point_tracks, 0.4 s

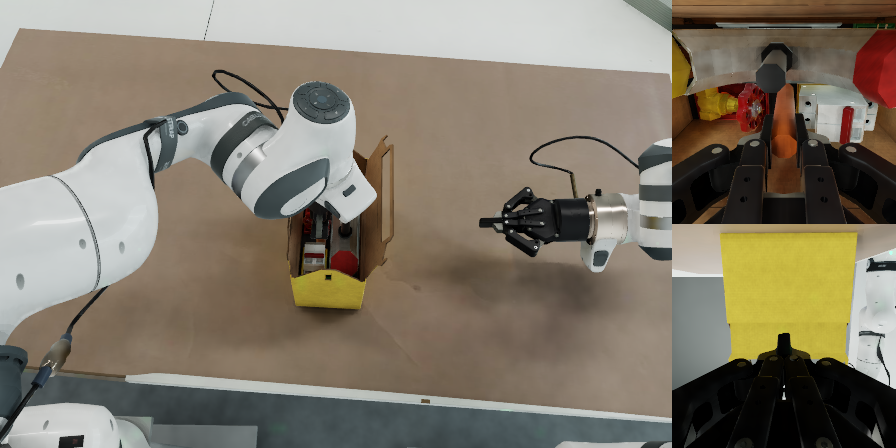R 267 -2 917, -98 3 18, -5 90 -43, 0. L -26 -4 925, -2 42 91, -5 91 -42, 19. Camera 965, 2 -43 -90
0: (558.2, 220.5, 0.896)
1: (486.1, 217.6, 0.921)
2: (486.9, 227.8, 0.913)
10: (321.1, 189.9, 0.816)
11: (320.6, 231.9, 0.916)
12: (321.9, 212.3, 0.933)

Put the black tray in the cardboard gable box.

0: (558.4, 220.6, 0.896)
1: (486.2, 217.8, 0.921)
2: (487.1, 227.9, 0.913)
10: (322.4, 190.9, 0.819)
11: (321.6, 237.4, 0.916)
12: (323.5, 208.7, 0.940)
